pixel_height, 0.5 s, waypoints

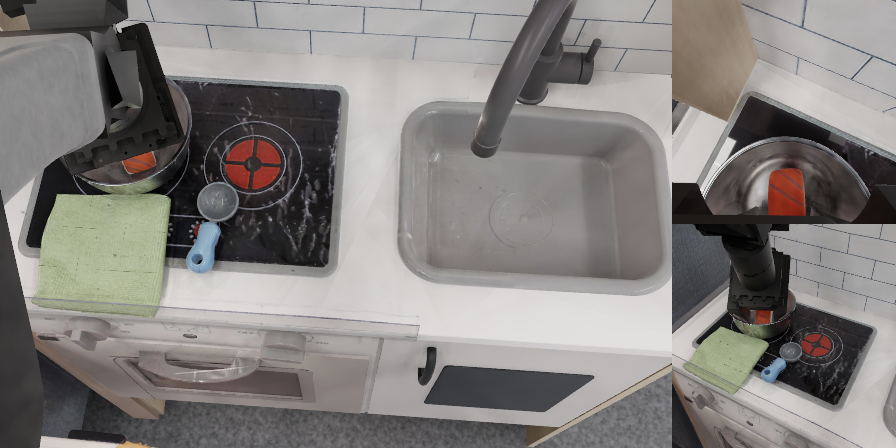R -183 591 333, -20 85 48, 94 2 35, 45. Camera 675, 0 91 40, 100 0 0

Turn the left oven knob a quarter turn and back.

R102119155503483487491
